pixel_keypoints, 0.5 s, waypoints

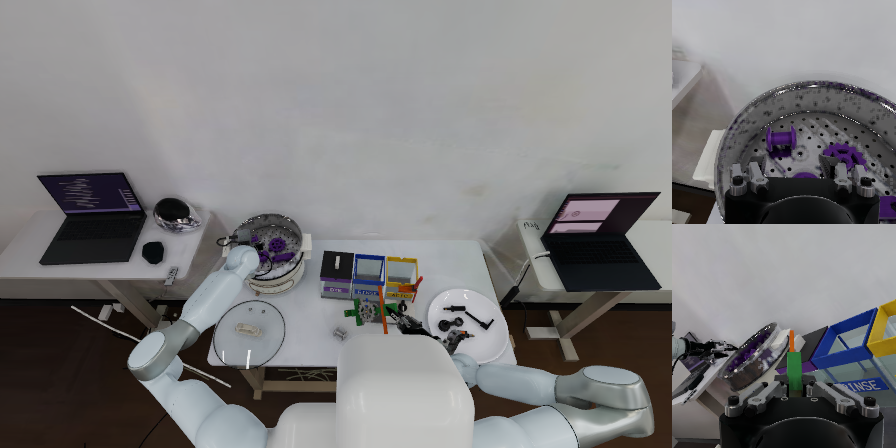R 181 287 1159, -62 -47 62, 67 10 74, 14. L -331 78 1360, -14 -11 98, 98 -14 12, 63. Camera 1339, -1 -64 -77

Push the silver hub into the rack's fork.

R580661500551626504555625496 L428563409449566413424559424
